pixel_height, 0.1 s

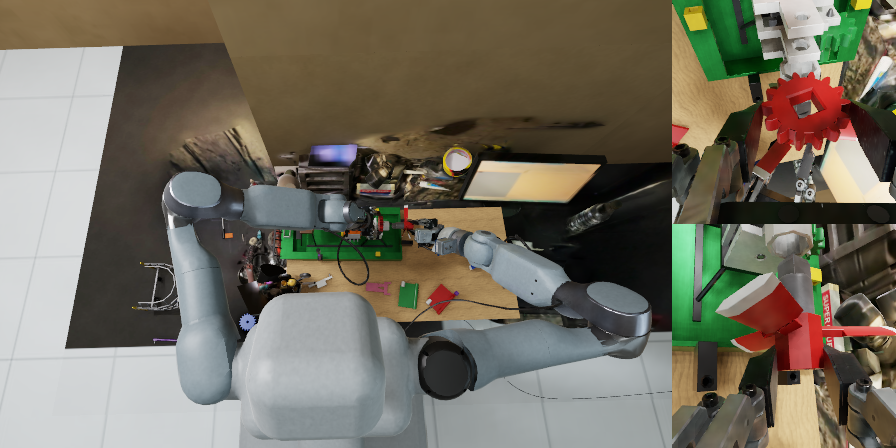R 241 1188 357, -51 73 46, 1 -53 85, 28. L 133 1139 348, 50 85 16, 0 -19 98, 54. Camera 1460, -1 96 29, 100 1 0

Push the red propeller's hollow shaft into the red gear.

R410226272500500500486 L380224319498500500486
